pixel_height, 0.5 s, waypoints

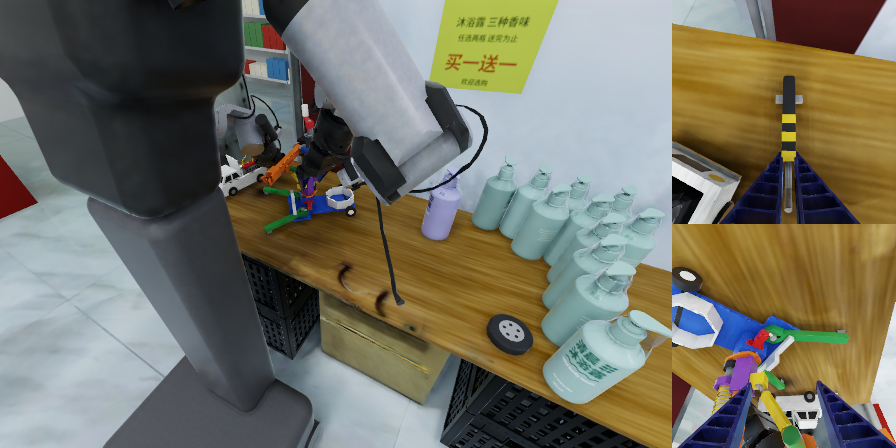R -60 421 670, -26 93 25, -69 1 -73, 59. L -206 553 973, 16 76 63, 96 2 -27, 11. Camera 585, 1 64 77, 100 -1 0

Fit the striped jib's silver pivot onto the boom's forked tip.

R312189161466553550501 L270165106442498502489
